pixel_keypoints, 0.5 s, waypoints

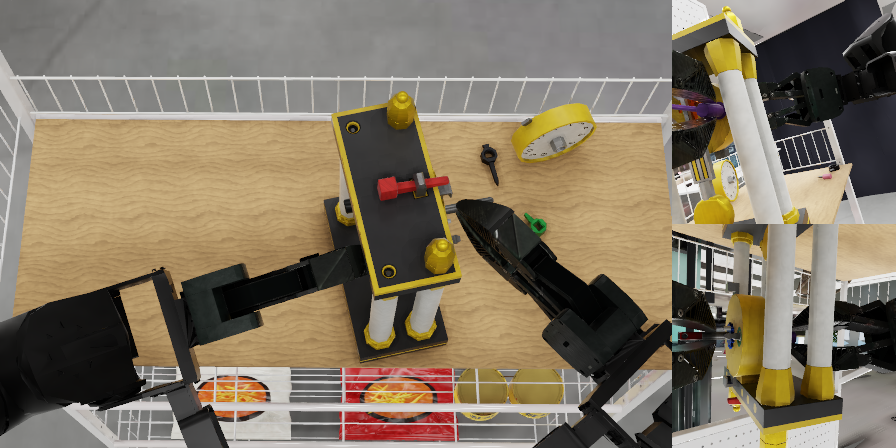R 117 -9 922, -69 -69 22, -1 -30 -95, 7. L 39 28 910, 95 -30 7, -5 7 100, 13. Camera 1025, 0 -35 -94

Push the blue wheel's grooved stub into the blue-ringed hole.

R727633530627486515637480493 L411611500545548493546547507
